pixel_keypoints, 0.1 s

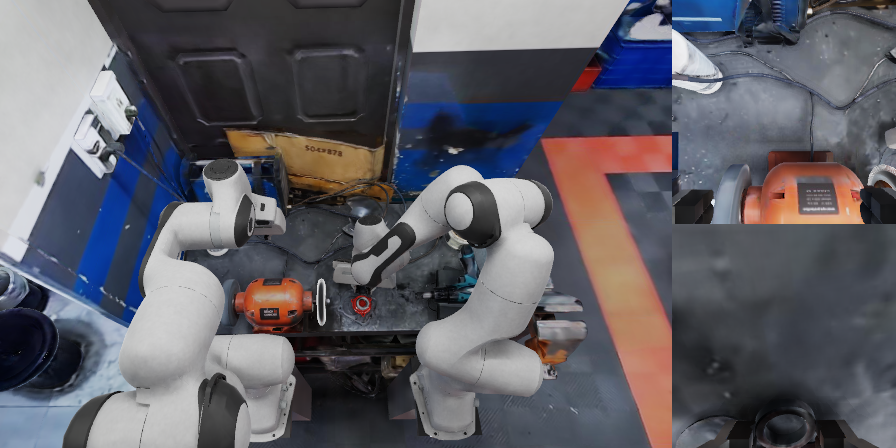R 90 218 1217, -2 81 58, 99 9 -9, 31. L -229 33 982, 0 51 86, 100 -1 0, 78. Camera 1181, -2 -50 -87

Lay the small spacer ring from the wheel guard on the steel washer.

R530558500520597500534600500
